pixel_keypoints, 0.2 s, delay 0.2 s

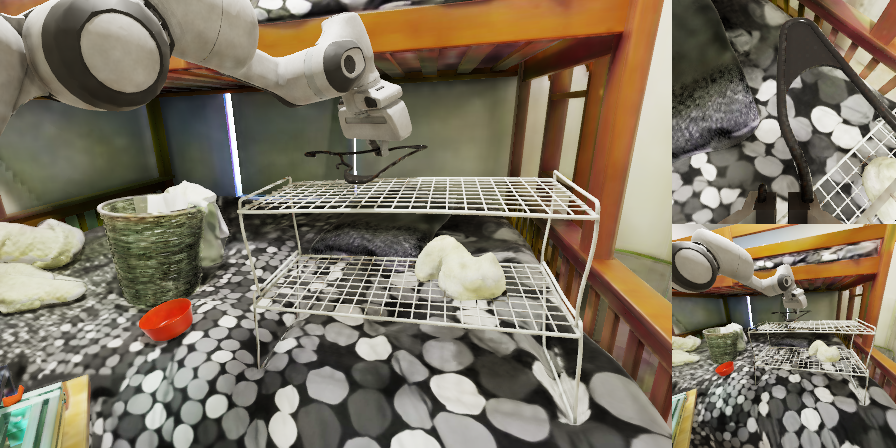R 103 -168 819, 34 82 47, 56 22 -80, 6. Camera 491, -4 -95 -30

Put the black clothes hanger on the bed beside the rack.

R473310522487385518492386526
